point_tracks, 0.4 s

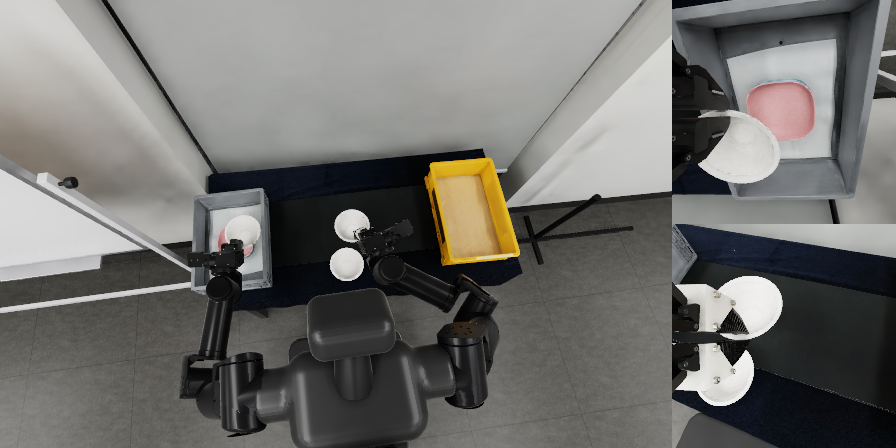R 88 60 1394, -13 1 99, 36 93 3, 9. L -352 89 1360, -1 -11 99, -5 -99 -11, 8. Camera 1477, -2 -35 -94
0: (365.5, 240.6, 1.275)
1: (357.6, 236.1, 1.394)
2: (360.3, 243.1, 1.395)
10: (233.1, 253.9, 1.241)
11: (241.5, 244.1, 1.359)
12: (242.0, 251.4, 1.362)

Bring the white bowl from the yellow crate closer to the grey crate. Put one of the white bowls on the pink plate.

0: (348.2, 242.2, 1.290)
1: (340.9, 238.4, 1.408)
2: (343.9, 244.4, 1.410)
10: (227.1, 255.2, 1.258)
11: (235.0, 245.8, 1.376)
12: (235.8, 252.3, 1.378)
